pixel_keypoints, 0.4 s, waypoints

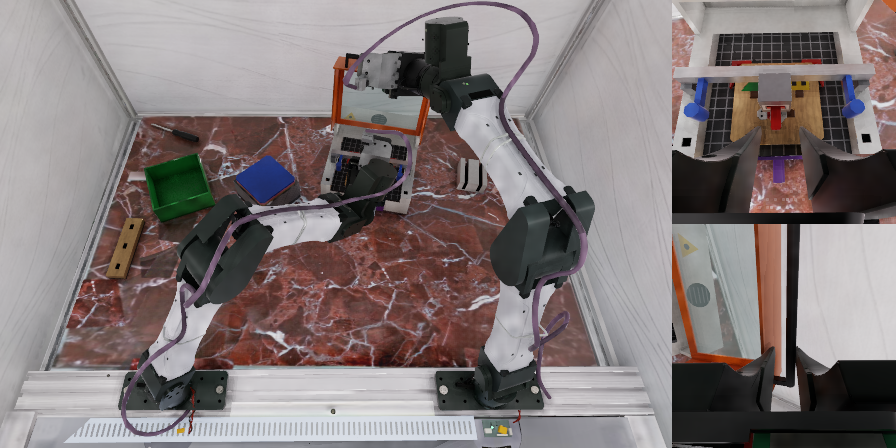R 149 -318 818, -35 -49 80, 8 -87 -49, 21. L 76 -100 943, 19 -57 80, 98 20 -8, 38. Camera 857, 1 -51 -86

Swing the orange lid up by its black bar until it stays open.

R613278480578272480581244482 L526471497544431496522426496
